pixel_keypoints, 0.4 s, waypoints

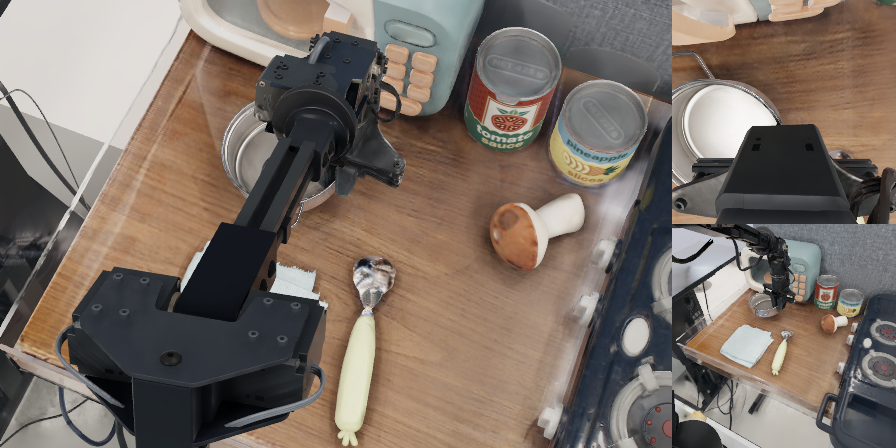R 2 -39 809, -1 41 91, 89 43 -18, 6. Camera 770, 0 -40 -91

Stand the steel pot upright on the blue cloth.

R460487431453577441473602440
